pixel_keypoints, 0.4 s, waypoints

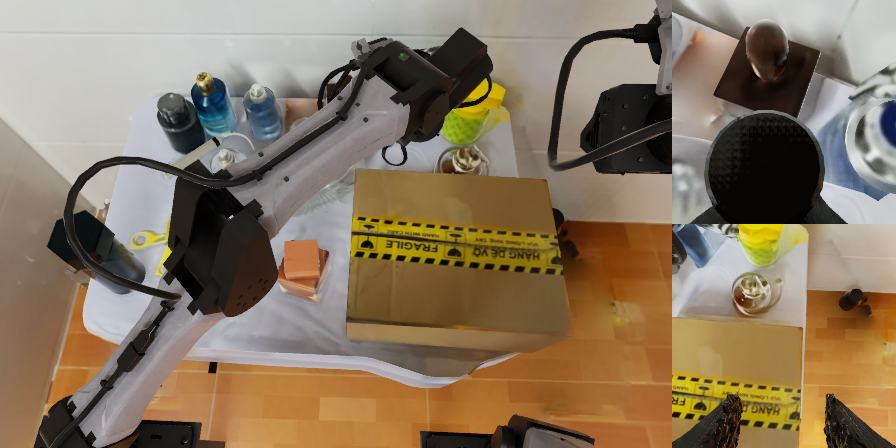R 260 -80 444, -1 -9 100, 100 2 1, 44. L 54 -165 709, -22 -24 95, 93 -35 13, 17. Camera 678, -1 -43 -90

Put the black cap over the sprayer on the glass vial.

R872364488744387493817389490 L564359543540346532527352533
